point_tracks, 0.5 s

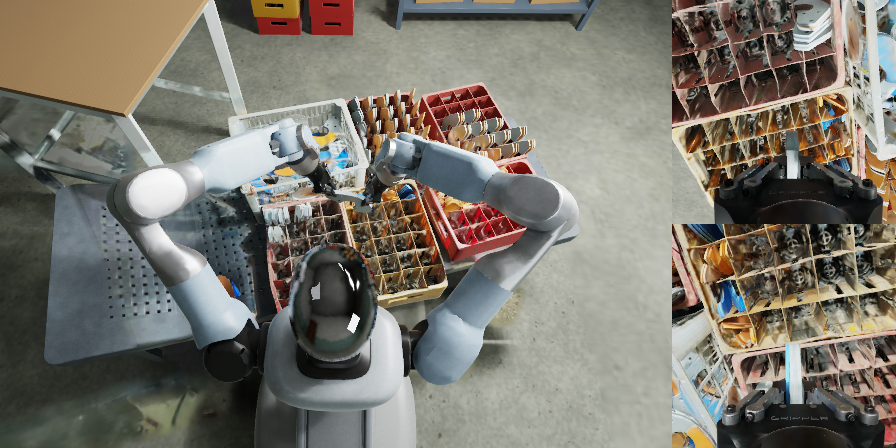R 84 -67 1239, -31 36 88, -2 92 -39, 16. L -5 -90 1184, 39 36 85, 2 -92 38, 12. Camera 1373, -1 -46 -89
0: (378.4, 185.2, 1.133)
1: (362.9, 197.2, 1.246)
2: (362.9, 207.6, 1.232)
10: (317.3, 174.9, 1.082)
11: (334.5, 188.9, 1.190)
12: (334.3, 198.5, 1.178)

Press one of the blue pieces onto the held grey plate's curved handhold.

0: (378.3, 184.5, 1.134)
1: (362.7, 194.7, 1.249)
2: (362.8, 209.1, 1.230)
10: (316.9, 174.6, 1.082)
11: (334.1, 190.1, 1.188)
12: (333.9, 196.1, 1.181)
